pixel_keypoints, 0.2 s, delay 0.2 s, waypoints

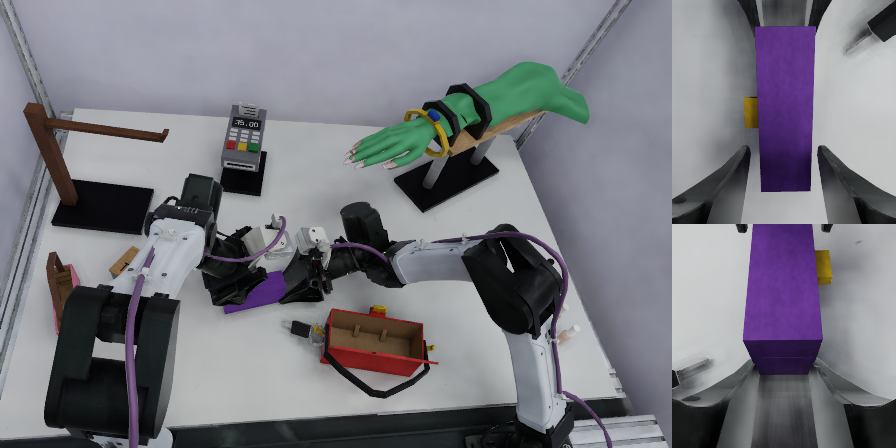R -101 124 933, -95 30 -10, -31 -80 51, 36. L -169 108 868, 43 36 83, 32 80 -51, 51. Camera 859, 18 -57 -80

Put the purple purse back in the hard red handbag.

R506569500449604509445590490 L360562500406598515404584485
